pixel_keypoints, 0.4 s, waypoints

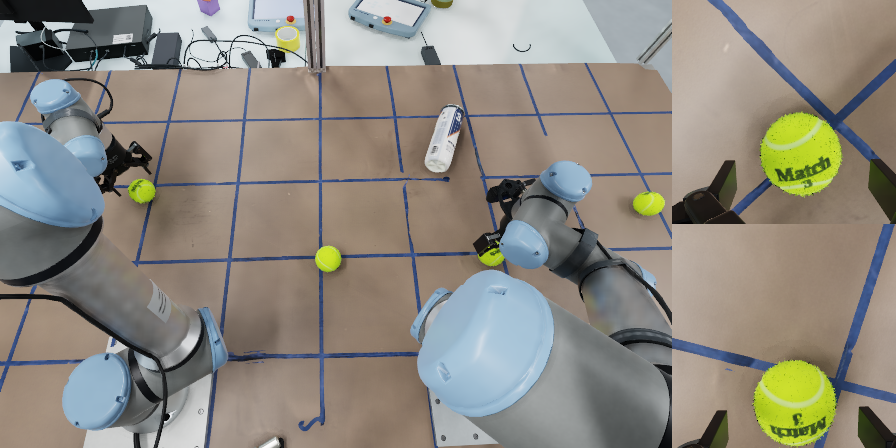R 397 60 890, 0 44 90, 95 -27 14, 87. L -542 -109 959, -1 44 90, 68 -66 33, 88. Camera 888, 1 -44 -90

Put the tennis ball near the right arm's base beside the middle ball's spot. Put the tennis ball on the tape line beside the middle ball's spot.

R674514542635552537672535537 L285414542324434536291470537
